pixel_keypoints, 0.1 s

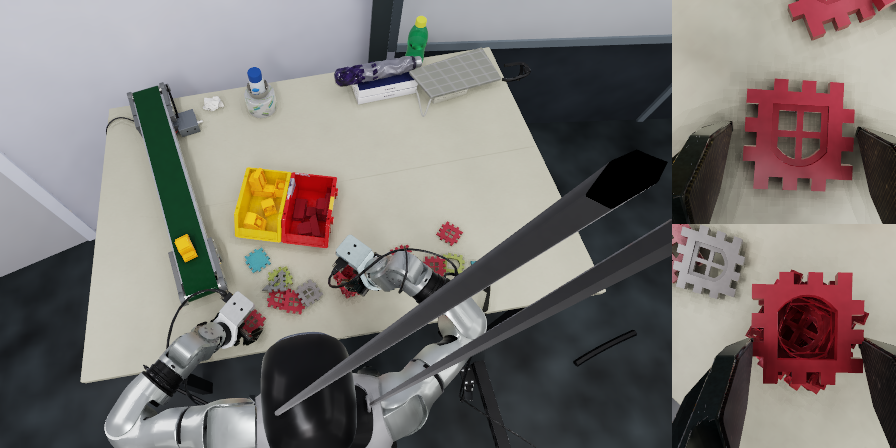R 36 108 960, -44 8 90, 61 -71 36, 52. L -197 221 998, 37 -3 93, 79 55 -29, 62. Camera 1004, -1 -44 -90

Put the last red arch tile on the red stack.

R544577502509587507523562498 L382668501429664500401628502
